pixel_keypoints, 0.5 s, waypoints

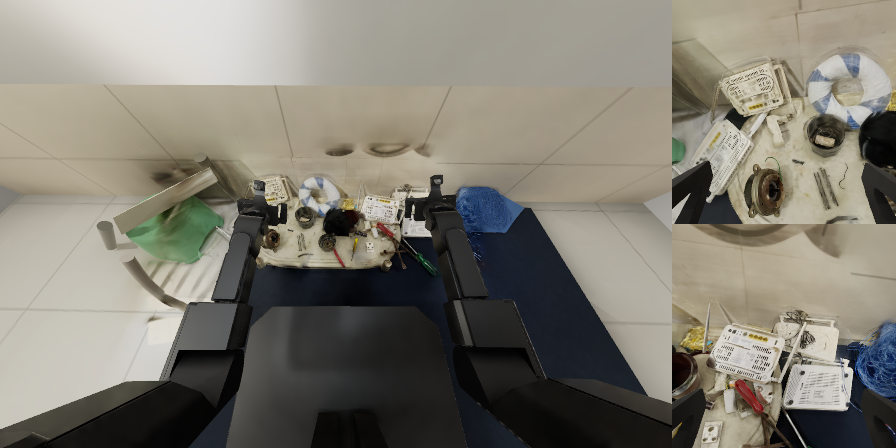R 296 -80 635, 10 -45 89, 99 -6 -14, 99. L -233 -66 647, -6 -43 90, 99 10 12, 99. Base. Camera 913, 0 -51 -86

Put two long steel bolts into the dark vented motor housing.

B525504500
